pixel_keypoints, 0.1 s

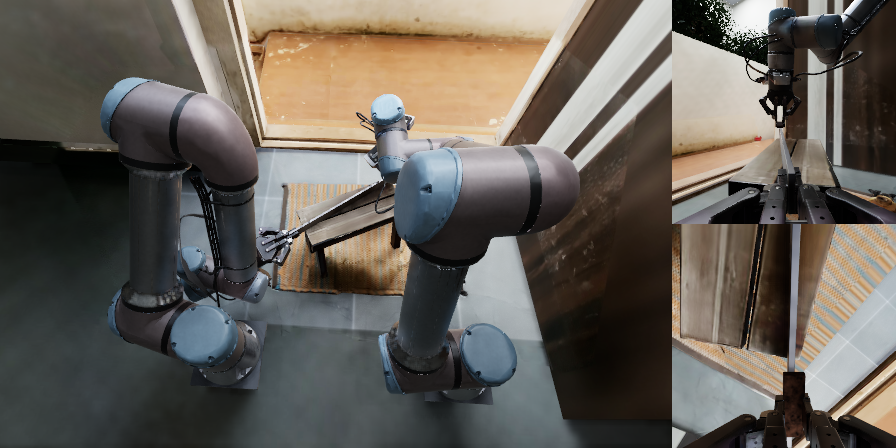R 195 -177 1119, 26 27 93, -57 -73 38, 18. L -119 28 1043, 85 -46 26, 53 75 -40, 7. Camera 1153, 1 -47 -88

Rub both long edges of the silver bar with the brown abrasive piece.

R574376517581404518576398512 L421545500460518502457511498
